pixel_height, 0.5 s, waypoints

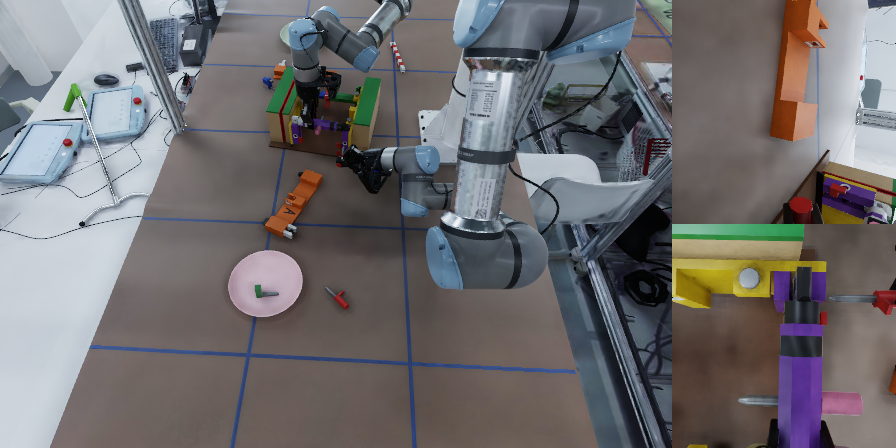R -81 912 1053, 5 100 -2, -22 -1 -98, 31. L 15 961 923, -76 49 44, -50 -86 10, 16. Camera 1026, 0 82 58, 100 0 0

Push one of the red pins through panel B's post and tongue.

R313125105500500500469 L342162065499500500484
